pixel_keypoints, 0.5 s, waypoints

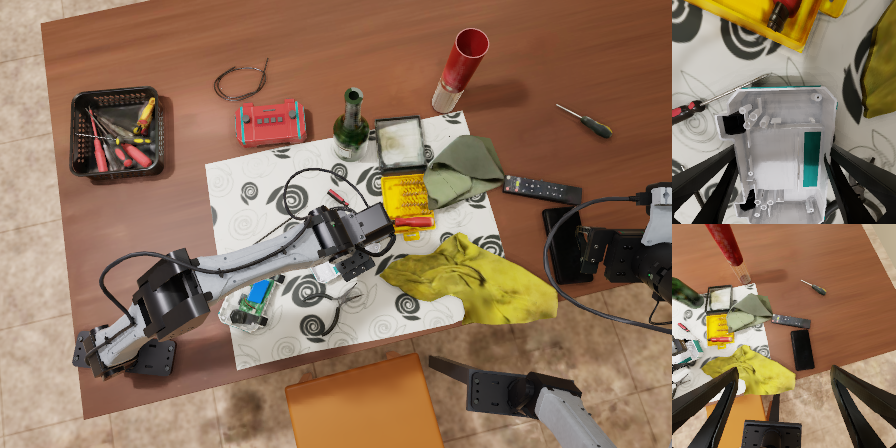R 411 14 652, 3 -39 92, 100 0 -3, 98. L 25 46 936, 14 10 99, 49 86 -16, 86. Camera 946, 0 -22 -98

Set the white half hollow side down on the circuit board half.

R774623540695545525779515491 L503524473525561476500500476
